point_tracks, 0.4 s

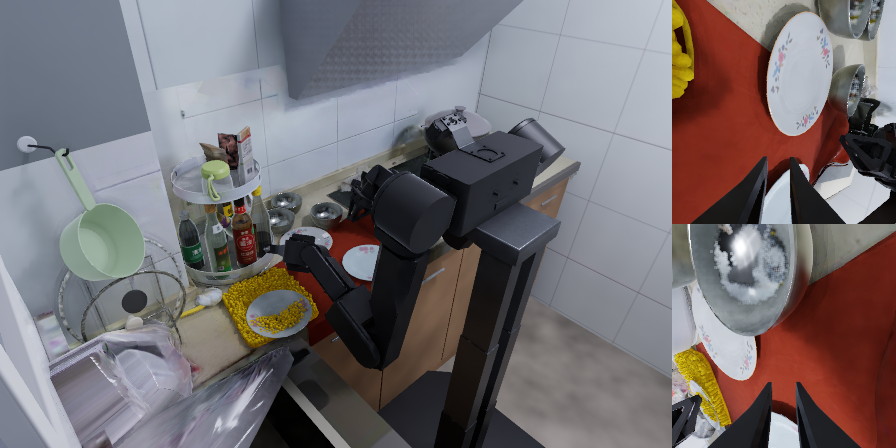R 53 -20 1492, -56 79 27, 74 32 59, 18. L -86 88 1316, 11 9 99, 14 -99 7, 17. Camera 890, 0 -83 -56
0: (372.8, 188.9, 1.459)
1: (347.8, 216.2, 1.481)
2: (356.1, 219.9, 1.504)
10: (298.8, 252.9, 1.198)
11: (307.7, 247.7, 1.318)
12: (305.8, 260.2, 1.315)

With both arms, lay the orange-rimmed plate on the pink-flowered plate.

0: (362.1, 192.8, 1.446)
1: (337.1, 220.3, 1.468)
2: (345.5, 224.0, 1.490)
10: (301.5, 256.4, 1.220)
11: (311.4, 249.5, 1.339)
12: (309.9, 262.0, 1.338)
